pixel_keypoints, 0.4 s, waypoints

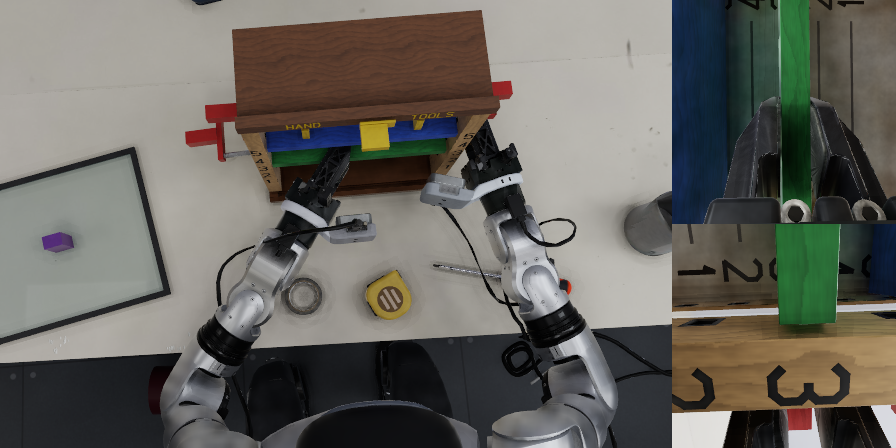R 165 -136 730, -31 -94 17, 0 -17 -98, 16. L 11 -92 722, 50 -85 15, 0 17 99, 13. Camera 831, 0 -17 -99

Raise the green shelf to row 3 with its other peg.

R669474497627352508638330485 L460513503509403529510376476
